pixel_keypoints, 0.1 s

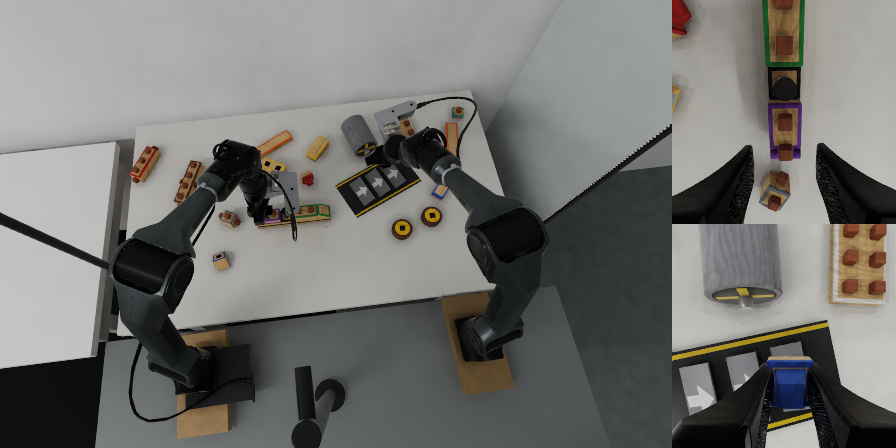R 139 -170 954, 0 0 100, 94 -34 0, 30. L -173 -42 891, 2 37 93, 12 92 -37, 49. Camera 908, -2 -37 -93

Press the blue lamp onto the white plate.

R568362506556378506563374505 L417439500429492502428457499
